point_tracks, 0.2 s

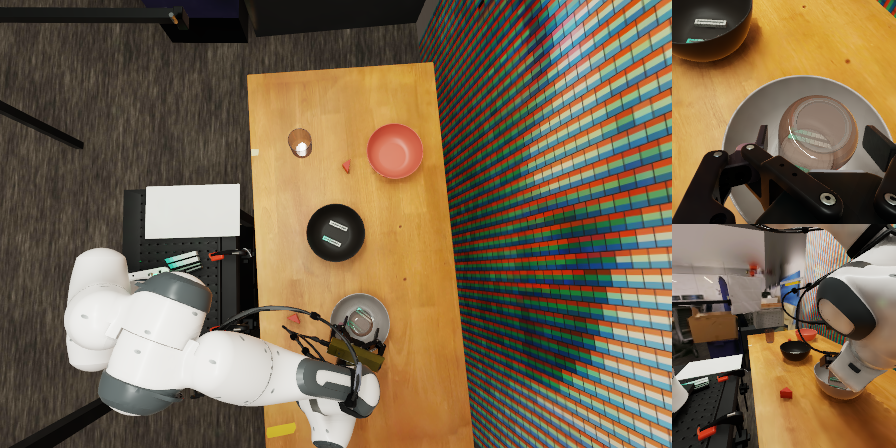R 73 276 1139, 26 -59 77, 93 37 -4, 88. Camera 1246, 1 -11 -99
0: (352.2, 359.5, 1.047)
1: (344.1, 315.9, 1.141)
2: (380.3, 330.5, 1.137)

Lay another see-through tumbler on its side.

0: (350.0, 366.4, 1.026)
1: (341.9, 321.5, 1.120)
2: (378.7, 336.3, 1.116)
